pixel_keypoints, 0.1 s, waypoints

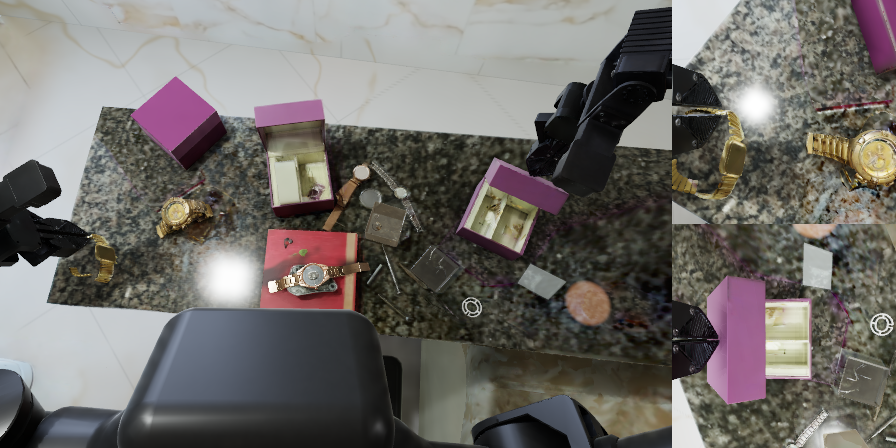R 314 -90 666, 1 30 95, -89 -44 14, 0. L -438 26 729, 16 11 98, 50 84 -18, 7. Camera 761, -1 -29 -96

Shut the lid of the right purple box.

R735374498701435498689427498 L187517519251534517246519515
